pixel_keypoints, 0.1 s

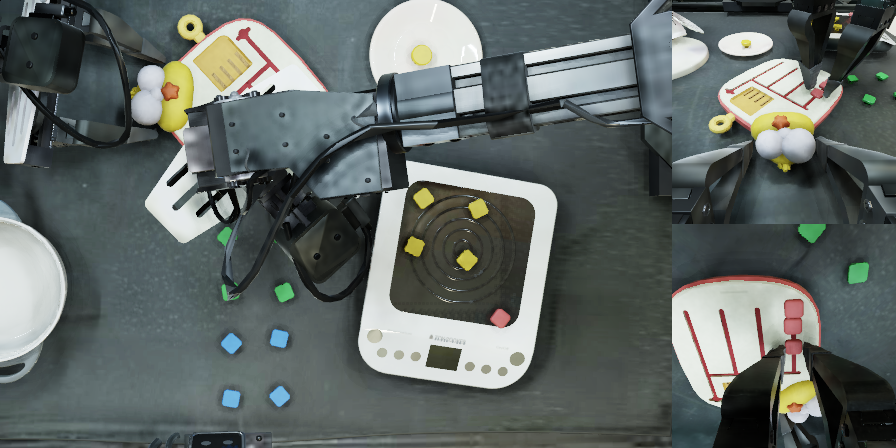R -90 -60 844, -14 -1 99, -73 68 -9, 12. L -158 -108 853, 82 14 56, -13 99 -5, 55. Camera 884, 11 0 -99

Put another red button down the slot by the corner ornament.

R408387497409388497391412498 L170258500309337501316276499
